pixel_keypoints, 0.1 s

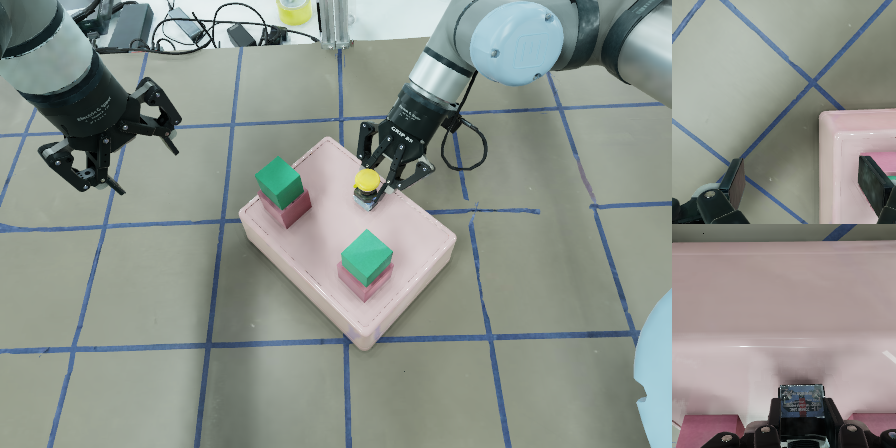R 59 -57 635, -43 75 50, 72 62 -31, 33. L -248 -72 506, 4 41 91, 71 -66 26, 80. Camera 692, -5 -41 -91

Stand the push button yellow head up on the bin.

R574355502531444493540456509 L255324501344383502278456499
